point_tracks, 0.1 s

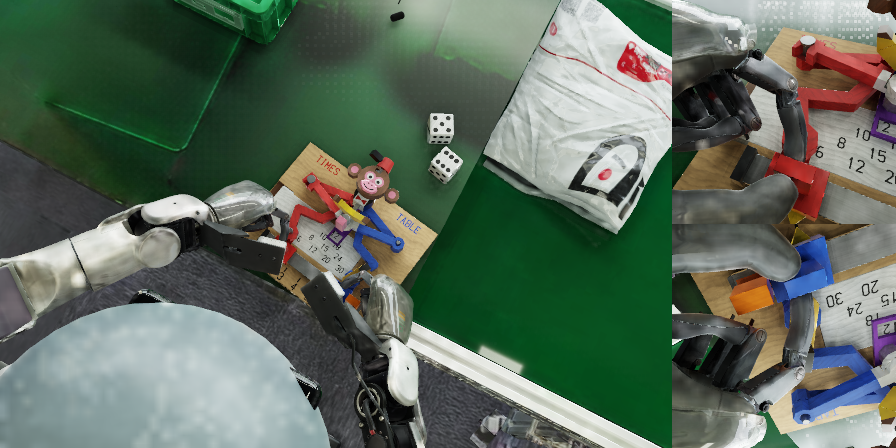R 6 104 1115, -59 -14 80, 52 -82 24, 9, tips 89 106 103, 39 129 129, 15 103 70, -4 109 76, -20 104 68. L -90 32 1135, 46 57 68, -61 76 -22, 9, tips 90 -113 94, 40 -130 128, 15 -102 70, -3 -112 70, -17 -107 70. Camera 1157, 0 -27 -96
0: (389.6, 307.9, 1.020)
1: (335.2, 298.1, 1.112)
2: (344.8, 282.5, 1.119)
3: (0.089, 0.106, 0.103)
4: (0.039, 0.129, 0.129)
5: (0.015, 0.103, 0.070)
6: (-0.004, 0.109, 0.076)
7: (-0.020, 0.104, 0.068)
10: (237.7, 199.9, 1.054)
11: (273.9, 251.1, 1.132)
12: (285.2, 237.2, 1.138)
13: (0.090, -0.113, 0.094)
14: (0.040, -0.130, 0.128)
15: (0.015, -0.102, 0.070)
16: (-0.003, -0.112, 0.070)
17: (-0.017, -0.107, 0.070)

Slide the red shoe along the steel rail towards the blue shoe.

0: (389.6, 307.9, 1.020)
1: (336.6, 295.7, 1.113)
2: (343.2, 284.9, 1.118)
10: (241.9, 204.8, 1.052)
11: (279.6, 254.2, 1.131)
12: (287.5, 244.7, 1.135)
